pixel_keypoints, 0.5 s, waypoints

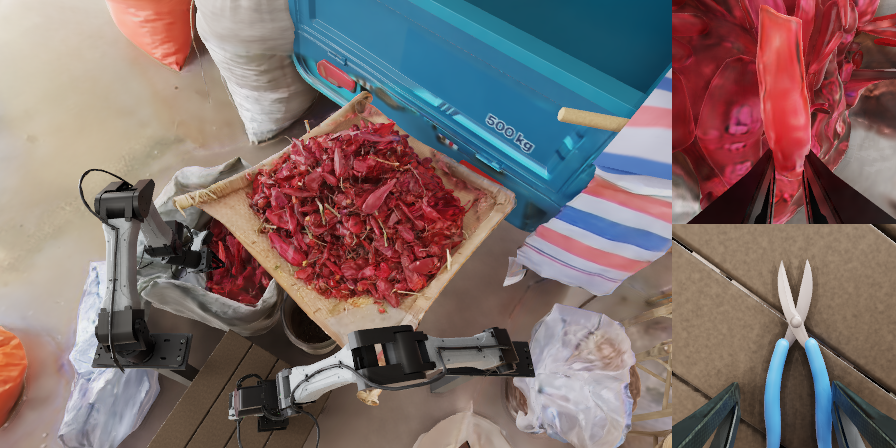R -173 459 977, -35 53 77, -12 -84 52, 64. L -385 135 1299, 60 25 76, 80 -22 -56, 22. Camera 1428, 3 -50 -87

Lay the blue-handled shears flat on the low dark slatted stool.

R444762503433805502432746506 L355555509393562502381567512
